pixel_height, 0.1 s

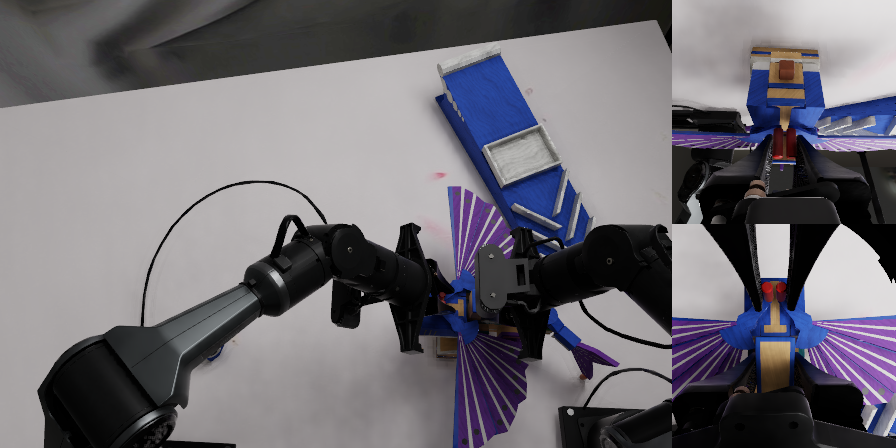R 136 706 196, -42 91 3, 8 0 100, 31. L 72 693 200, 62 78 -4, 5 1 100, 21. Camera 843, -9 91 41, 99 10 0

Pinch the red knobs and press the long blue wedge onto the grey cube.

R490306130500499500469 L443300150500500500499
